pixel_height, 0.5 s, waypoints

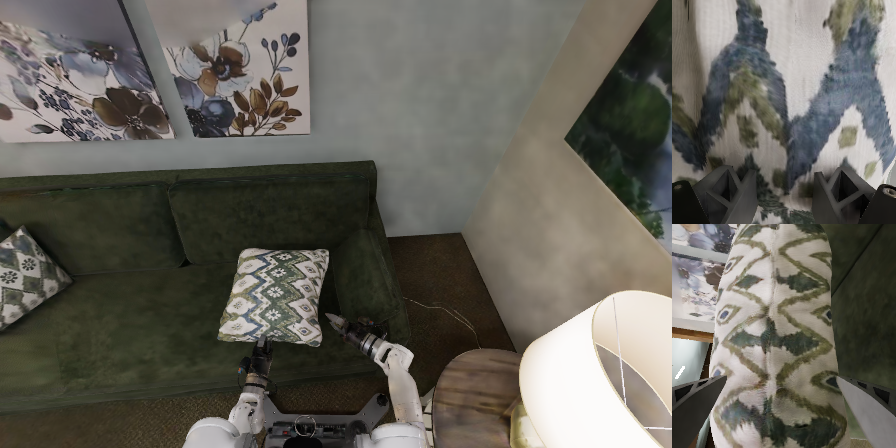R 14 1175 507, -80 15 58, 21 98 5, 87. L -223 1221 476, 9 1 100, -21 -98 2, 25. Camera 1470, 3 76 65, 100 -3 0

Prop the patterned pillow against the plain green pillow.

R311308292504497497500 L269333250500500500475
